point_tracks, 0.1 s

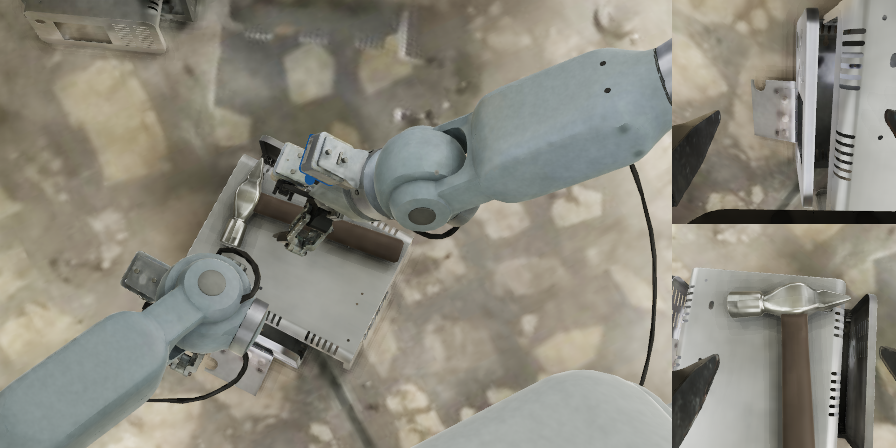R -59 -31 1267, -48 5 88, 32 -92 22, 101. L -158 120 1288, -10 15 98, 45 -87 18, 101. Camera 1434, 0 -23 -97
0: (335.3, 191.4, 1.162)
1: (272.1, 244.1, 1.254)
2: (304.3, 154.0, 1.281)
10: (207.4, 313.5, 1.170)
11: (232.0, 277.3, 1.299)
12: (186.1, 363.4, 1.277)

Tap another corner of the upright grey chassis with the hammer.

0: (336.5, 190.5, 1.155)
1: (273.5, 244.0, 1.247)
2: (305.9, 153.4, 1.274)
10: (207.5, 313.4, 1.170)
11: (232.2, 277.0, 1.299)
12: (186.2, 363.4, 1.277)
